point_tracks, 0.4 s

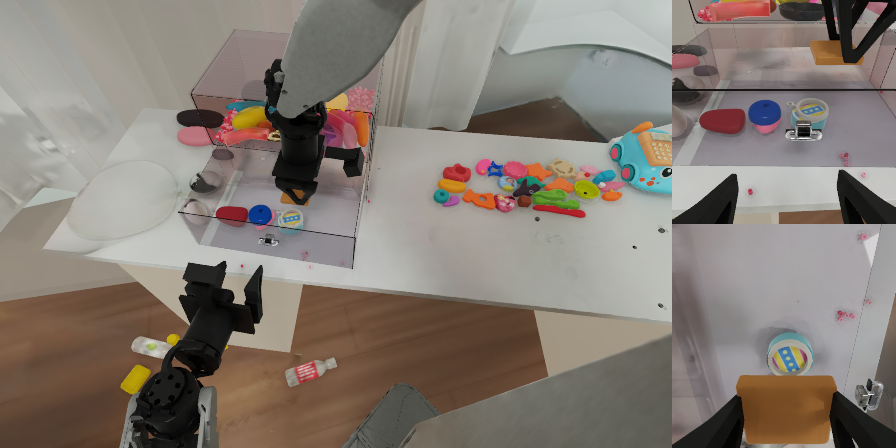R -62 -65 612, -4 56 83, -17 82 -55, 52. L -157 77 548, 17 -65 75, 99 14 -10, 61. Base. Head -45 55. Camera 597, 0 -57 -82
0: (298.8, 138.9, 0.512)
1: (306.5, 174.7, 0.631)
2: (297.8, 204.1, 0.592)
10: (208.0, 335.6, 0.459)
11: (264.6, 274.2, 0.544)
12: (217.5, 266.8, 0.553)
base: (0.000, 0.000, 0.000)
head: (-0.783, 0.963)

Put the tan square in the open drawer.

0: (286.0, 156.1, 0.542)
1: (295.9, 188.5, 0.660)
2: (288.1, 214.7, 0.624)
10: (207.9, 335.6, 0.459)
11: (265.0, 274.3, 0.544)
12: (217.2, 266.8, 0.553)
head: (-0.781, 0.963)
